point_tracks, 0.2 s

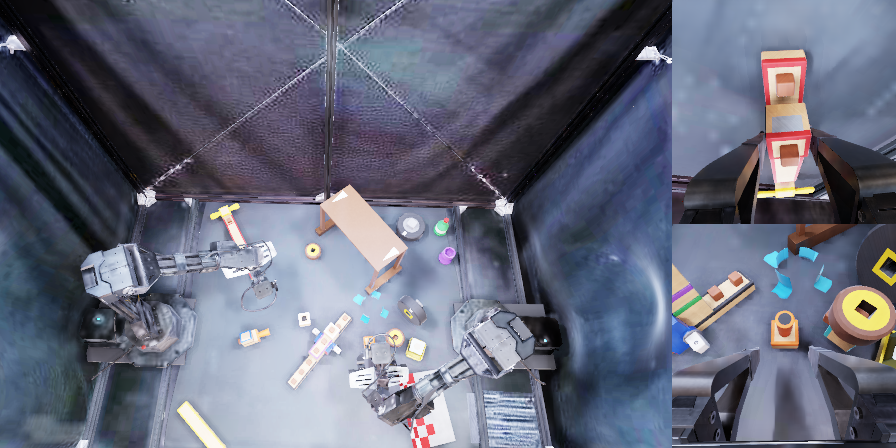R 100 356 1161, -9 -35 93, 100 -7 7, 44. L -263 105 1260, -22 12 97, -87 43 -25, 31. Camera 1245, 3 -42 -91
0: (380.4, 383.8, 1.049)
1: (360.6, 354.3, 1.159)
2: (383.7, 352.2, 1.163)
10: (248.9, 257.6, 1.144)
11: (240.2, 263.0, 1.254)
12: (255.7, 255.4, 1.267)

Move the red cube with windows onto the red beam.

0: (380.4, 383.8, 1.049)
1: (360.7, 354.3, 1.158)
2: (383.5, 352.3, 1.163)
10: (249.2, 257.9, 1.147)
11: (242.7, 262.4, 1.258)
12: (254.4, 256.7, 1.268)
